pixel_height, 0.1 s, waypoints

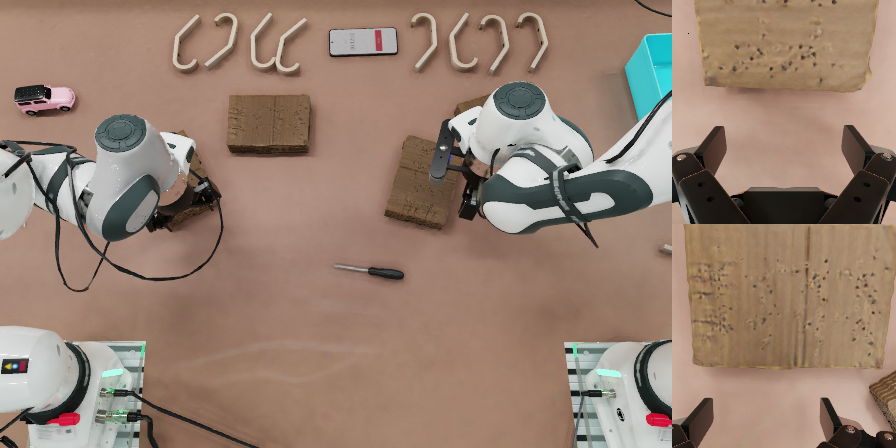R 254 981 399, 0 100 1, 29 -1 96, 89. L -313 983 350, 0 100 0, 88 0 48, 88. Camera 1046, -2 95 32, 100 2 0

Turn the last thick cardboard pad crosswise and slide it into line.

R464200030500500500500 L197224023500500500500
